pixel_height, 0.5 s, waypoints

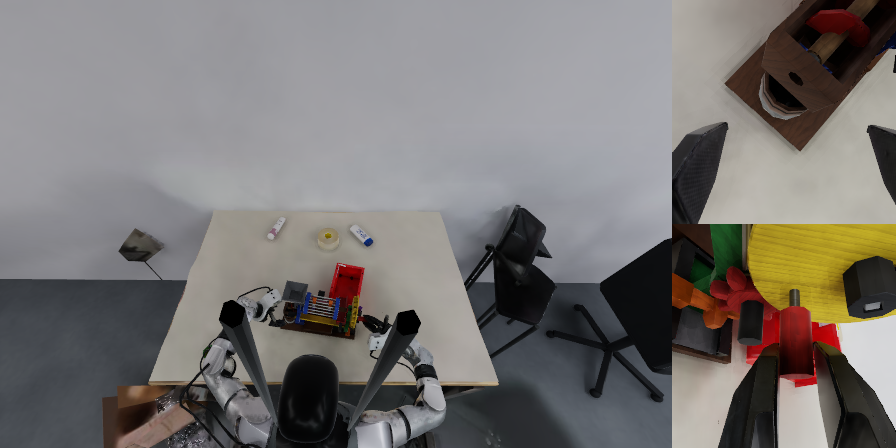R 115 957 380, -73 24 64, 15 -86 49, 16. L -199 981 408, 53 82 21, 53 -13 -84, 81. Camera 1061, 1 76 65, 100 -1 0

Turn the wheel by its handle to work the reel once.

R366322108500500500484 L279314080500500500501
